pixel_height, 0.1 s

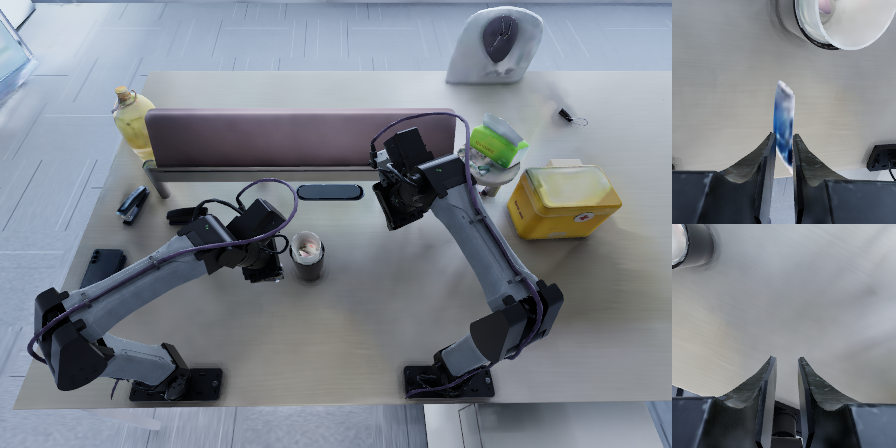R 128 700 460, -21 90 40, 89 0 45, 17. L -130 773 371, 21 90 38, 95 -28 12, 13. Camera 954, 0 84 55, 100 0 0

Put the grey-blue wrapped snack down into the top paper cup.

R394223254500500500499 L277267207474470494487
